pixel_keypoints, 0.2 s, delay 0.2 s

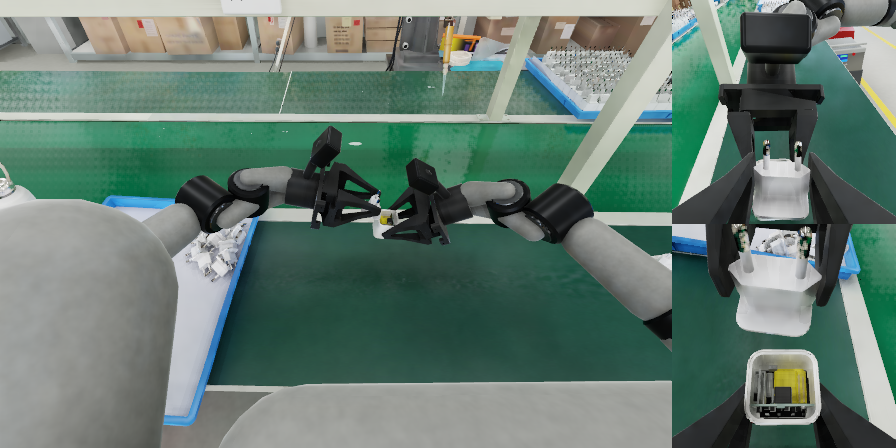R 91 2 577, -87 30 40, 0 -81 59, 35. L 58 -34 522, 98 18 10, -8 78 -62, 33. Base. Camera 539, -1 -69 -72

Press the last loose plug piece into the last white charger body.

R622467502553508521552494485 L480472551554482550553468509
